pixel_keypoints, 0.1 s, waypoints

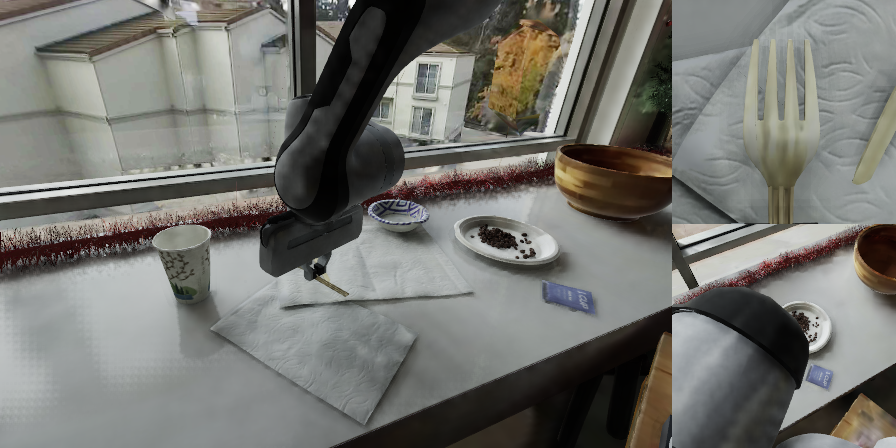R -36 80 603, -2 90 43, 69 -29 66, 8. Camera 405, 2 -89 -46

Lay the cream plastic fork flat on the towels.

R472494528468588534477580527
